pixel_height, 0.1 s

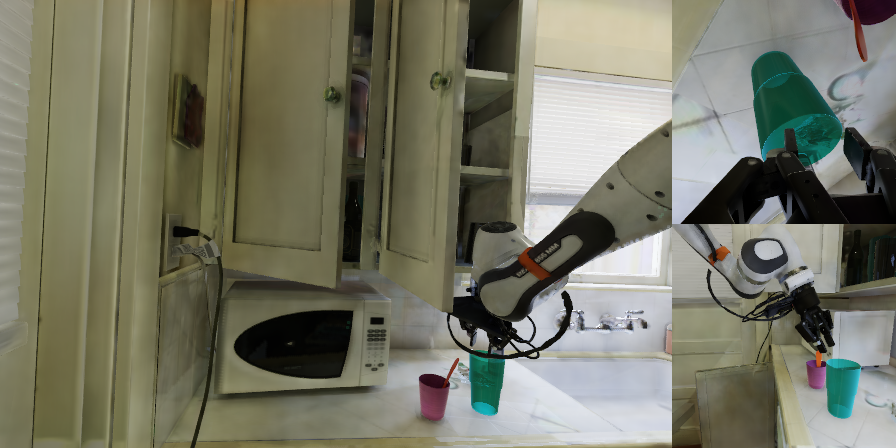R 386 293 821, 15 89 43, -70 -22 68, 38. Camera 476, 0 0 100, 100 -5 0

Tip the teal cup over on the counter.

R496347184515463485501
